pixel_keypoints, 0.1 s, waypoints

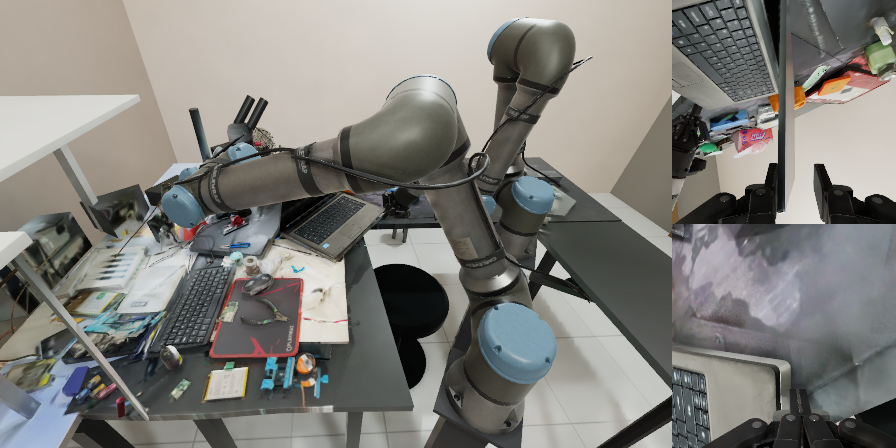R 192 -33 1166, -40 51 76, 70 71 -11, 1. L -167 -131 938, 48 -13 87, -76 -56 34, 30. Camera 695, 0 -80 -60

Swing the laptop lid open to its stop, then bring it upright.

R567460499549485499550489500 L415435507436429507446437511
